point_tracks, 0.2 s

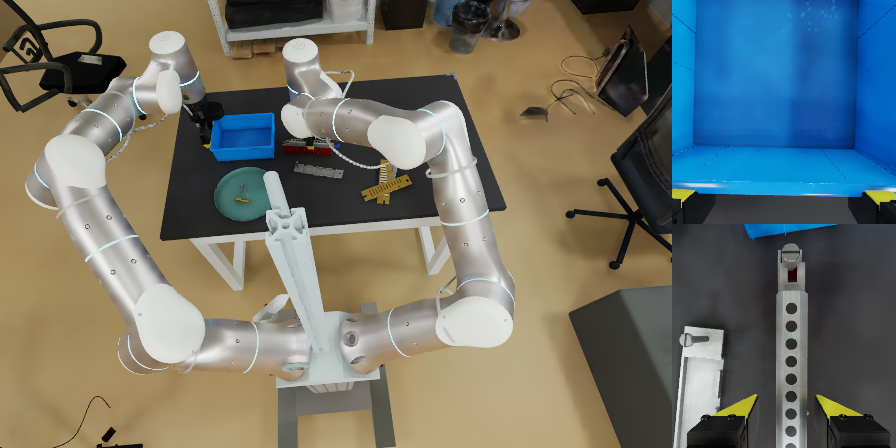R -87 -303 1277, 2 48 88, 9 -87 48, 36. L -469 -333 1297, 2 49 87, 6 87 -49, 85. Camera 1036, -2 -48 -88
0: (309.4, 116.8, 1.172)
1: (311.3, 147.3, 1.264)
2: (313.2, 135.6, 1.291)
10: (198.3, 109.4, 1.193)
11: (208.4, 145.1, 1.272)
12: (211.6, 124.2, 1.323)

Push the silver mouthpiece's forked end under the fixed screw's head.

0: (308.6, 117.2, 1.173)
1: (310.5, 147.9, 1.264)
2: (312.6, 135.9, 1.291)
10: (199.1, 109.3, 1.192)
11: (209.1, 145.0, 1.271)
12: (212.3, 124.0, 1.322)
